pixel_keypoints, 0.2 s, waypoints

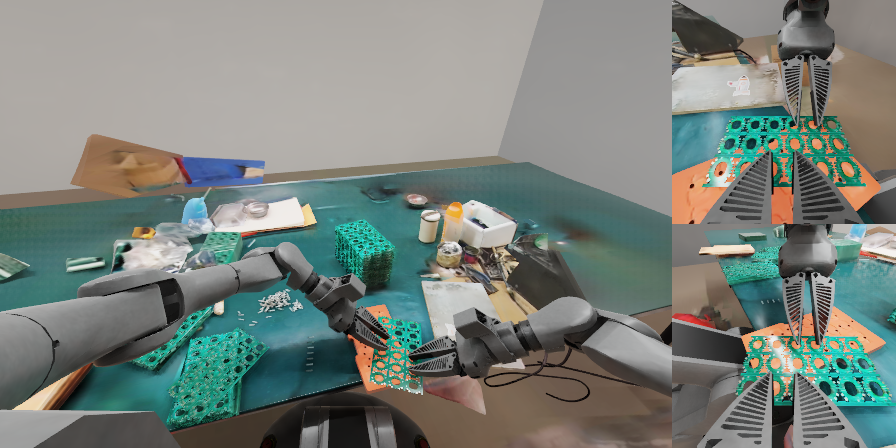R 192 337 658, -74 46 48, 24 -49 84, 26. L 123 305 707, 75 64 16, -24 49 -84, 26. Base. Camera 654, 0 -87 -50

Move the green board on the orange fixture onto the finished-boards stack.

R627687499580716505580694495 L513634496546683501548665492 B500500500
